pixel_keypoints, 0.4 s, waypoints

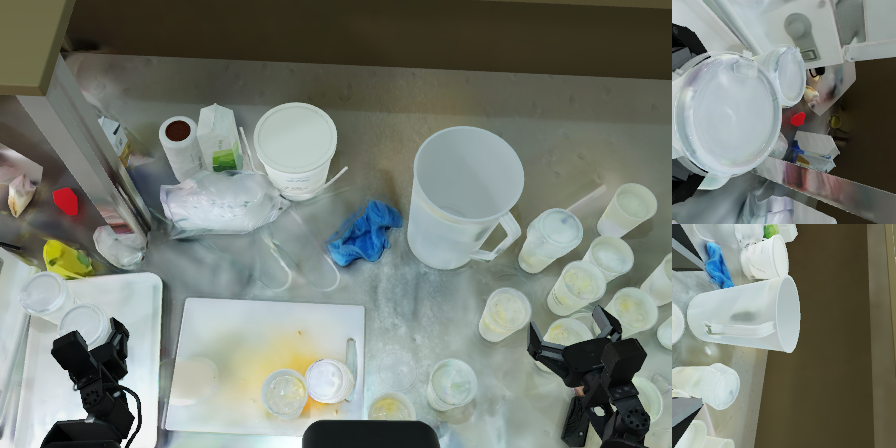R 368 143 1021, -23 -73 64, 97 -21 10, 107. L -459 207 1173, -40 -49 77, 88 -45 16, 77. Camera 1268, 1 -44 -90

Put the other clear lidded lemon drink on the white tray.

L235771493228704488203735487
